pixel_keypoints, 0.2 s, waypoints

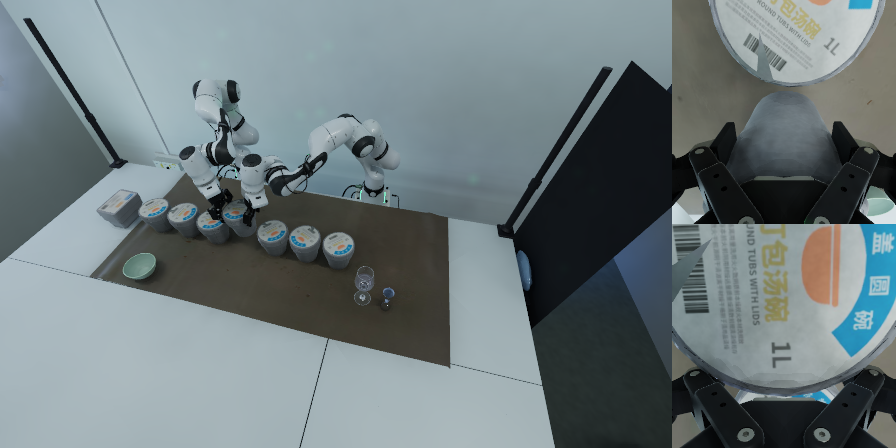R -495 -39 1383, 23 68 69, -23 73 -64, 88. L -376 -24 1361, -20 61 76, -24 73 -65, 88. Camera 1171, 0 -68 -74

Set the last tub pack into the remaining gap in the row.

R383468521402485518391509518 L417479525411516523421492522
